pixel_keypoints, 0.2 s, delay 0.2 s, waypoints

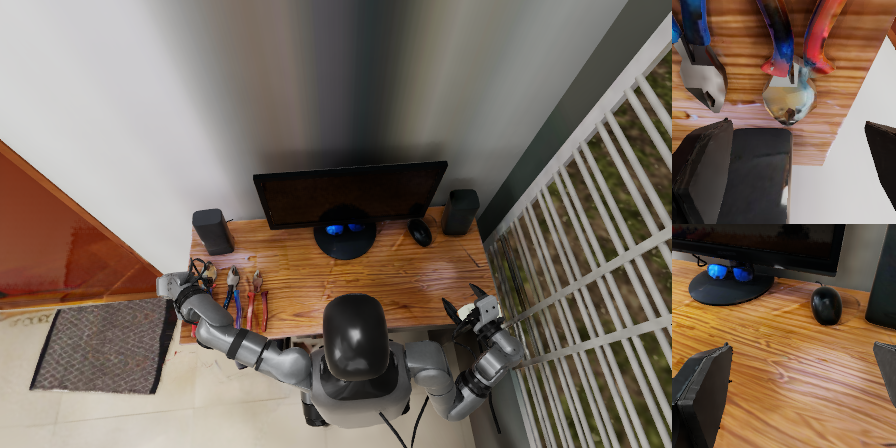R 318 182 970, -45 -63 63, 89 -40 23, 80. L -392 168 1062, 0 12 99, -100 10 -1, 72. Camera 1098, -1 -46 -89

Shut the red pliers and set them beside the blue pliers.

R654661500 L338601454338602457375598460
